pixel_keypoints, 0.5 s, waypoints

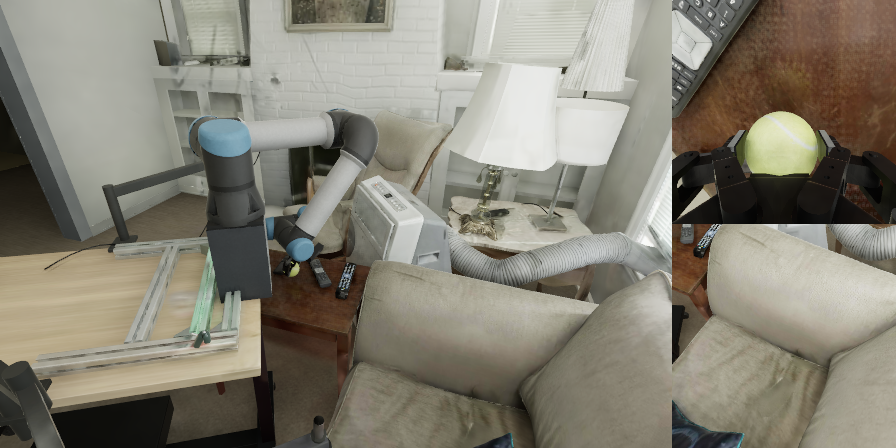R -173 176 1374, -27 72 64, -47 47 -74, 60. Camera 866, 0 -88 -48

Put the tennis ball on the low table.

R463541506459566495454576516
